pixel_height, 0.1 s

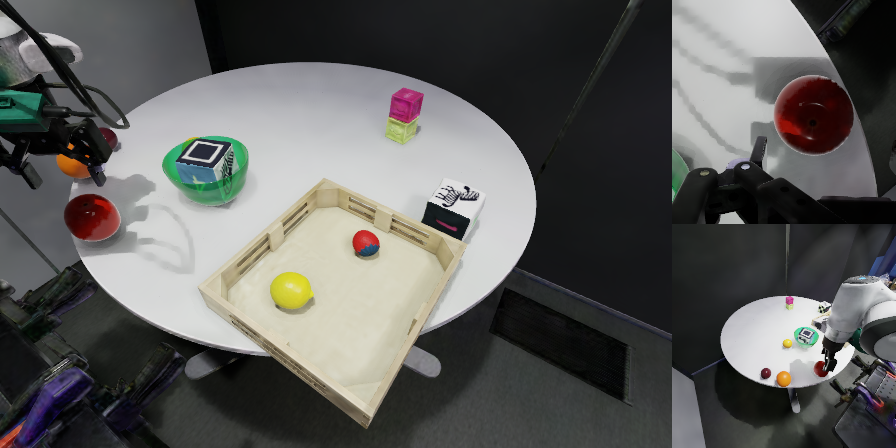R -405 356 414, -2 100 -3, -99 -3 -15, 88. Camera 462, 2 72 69, 100 -2 0

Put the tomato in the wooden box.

R073186106499501498500
